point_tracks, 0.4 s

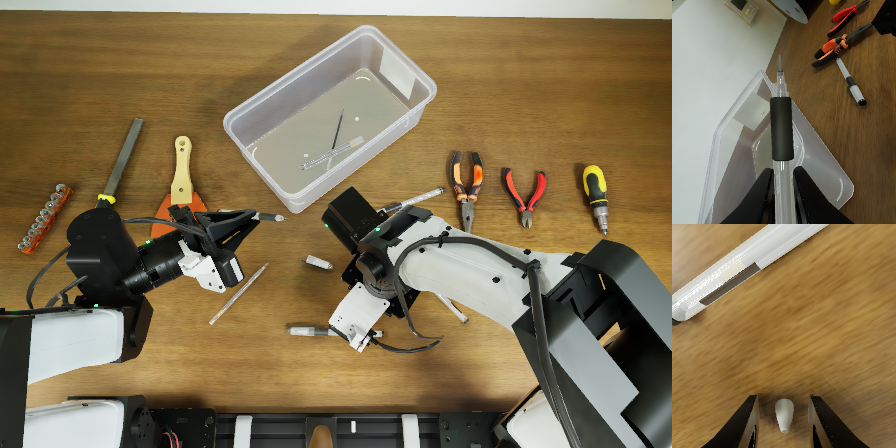R 65 106 745, -1 34 94, -82 -53 19, 26. L -118 -6 649, 84 -43 33, 25 85 47, 10. Camera 747, 1 -36 -93
0: (386.1, 273.1, 0.633)
1: (390.3, 300.8, 0.741)
2: (365.3, 284.1, 0.750)
10: (163.3, 259.5, 0.609)
11: (252.3, 228.8, 0.656)
12: (244.8, 209.6, 0.642)

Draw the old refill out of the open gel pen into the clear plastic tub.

0: (387.3, 267.2, 0.608)
1: (391.6, 297.2, 0.716)
2: (365.4, 279.4, 0.725)
10: (163.3, 259.5, 0.609)
11: (251.0, 225.6, 0.654)
12: (246.1, 213.0, 0.644)
